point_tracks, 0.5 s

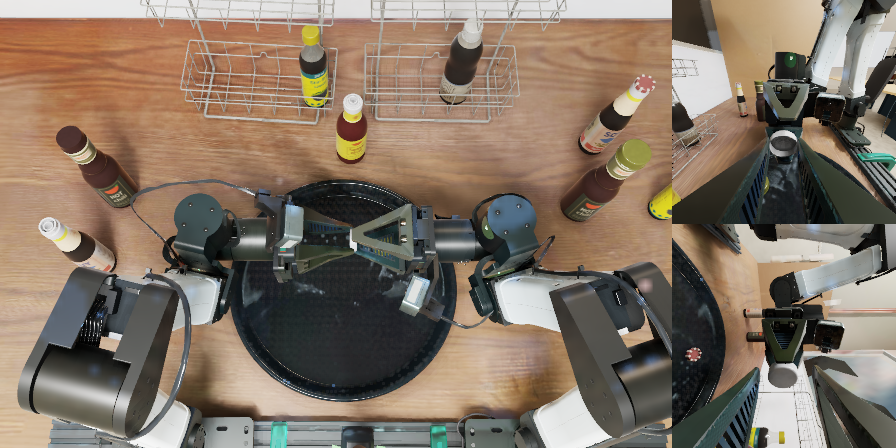R 32 22 732, -100 1 -1, 0 -31 -95, 53. L 11 21 734, 100 0 -1, 0 94 -33, 29. Camera 896, 0 -34 -94
0: (452.2, 240.3, 0.732)
1: (359.1, 248.5, 0.766)
2: (361.7, 232.5, 0.697)
10: (253.0, 239.6, 0.734)
11: (344.6, 257.8, 0.725)
12: (344.6, 222.1, 0.742)

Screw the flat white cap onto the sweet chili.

0: (451.4, 240.6, 0.736)
1: (358.9, 248.3, 0.770)
2: (361.3, 231.8, 0.702)
10: (253.0, 239.7, 0.735)
11: (344.6, 256.8, 0.726)
12: (344.6, 223.2, 0.742)
